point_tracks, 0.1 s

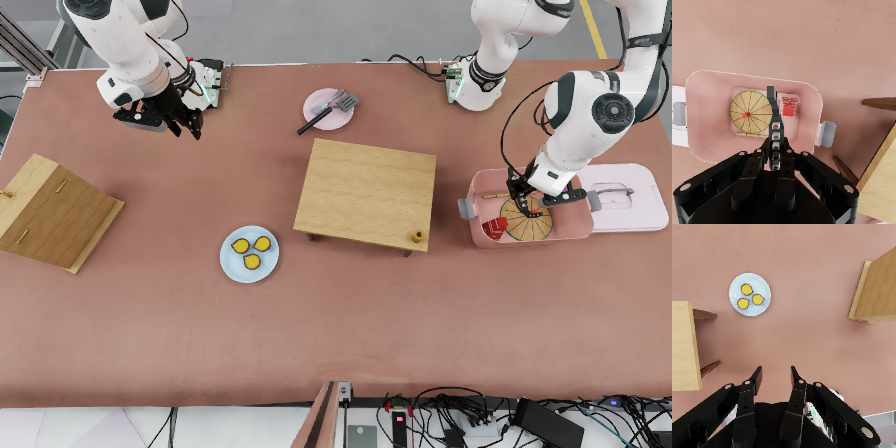R -372 -228 845, 2 34 94, -98 -16 8, 49. L 490 -82 904, 6 32 95, -98 19 0, 24. Camera 1046, -2 -34 -94
0: (163.3, 99.8, 0.732)
1: (200.4, 134.8, 0.842)
2: (174.5, 130.9, 0.848)
10: (542.6, 172.7, 0.790)
11: (511.1, 194.9, 0.904)
12: (527.2, 191.8, 0.904)

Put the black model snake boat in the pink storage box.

0: (163.3, 99.9, 0.732)
1: (200.4, 134.9, 0.842)
2: (174.5, 131.0, 0.848)
10: (549.5, 175.2, 0.816)
11: (521.2, 196.6, 0.928)
12: (528.2, 195.2, 0.929)
